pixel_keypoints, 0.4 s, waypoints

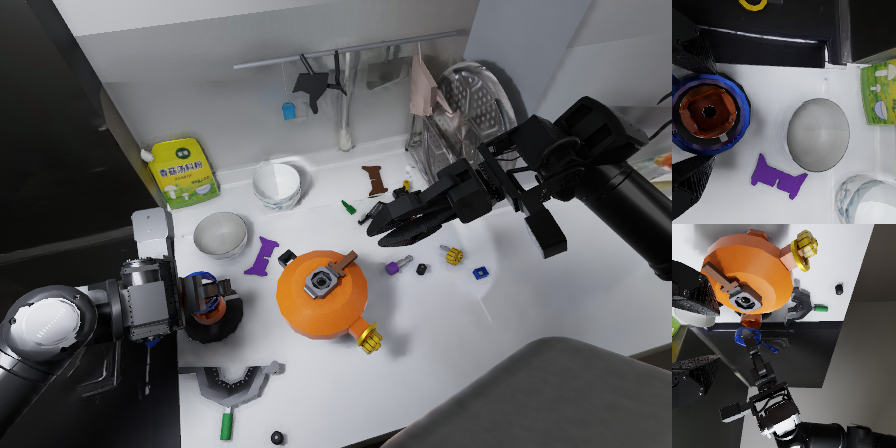R 65 19 564, -84 46 28, -48 -38 -79, 40. L -259 129 709, -9 12 99, 98 -17 11, 76. Camera 766, 0 -56 -83

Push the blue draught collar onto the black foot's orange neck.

R616462498550530503534508497 L347612511379599507351609511
